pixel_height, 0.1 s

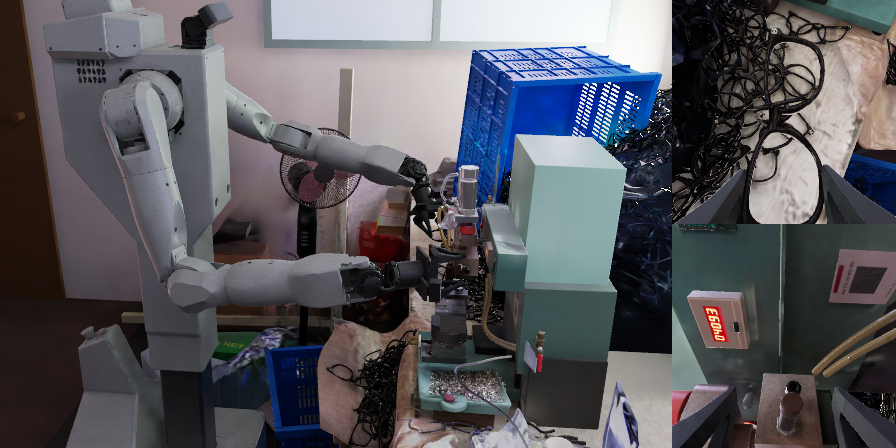R 268 617 1402, 98 -1 20, 1 100 0, 59. L 301 742 1956, 28 67 -68, -93 0 -37, 48. Camera 927, 0 34 94, 100 0 0

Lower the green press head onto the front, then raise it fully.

R460270310500500500501 L438232190499499500482
